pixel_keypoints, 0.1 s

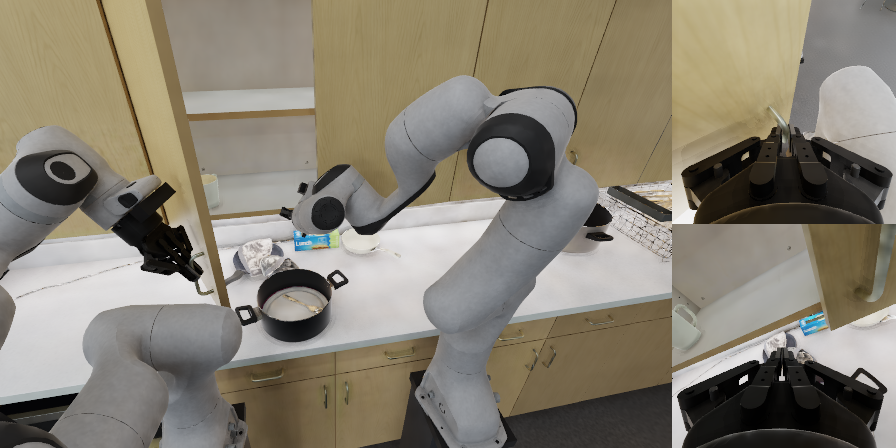R -115 -14 1020, -30 2 95, 90 33 28, 2. L -286 93 684, 60 71 37, -9 52 -85, 8. Camera 889, 0 -85 -53

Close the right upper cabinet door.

R481493494472493499476497495 L307504500355572507359562497
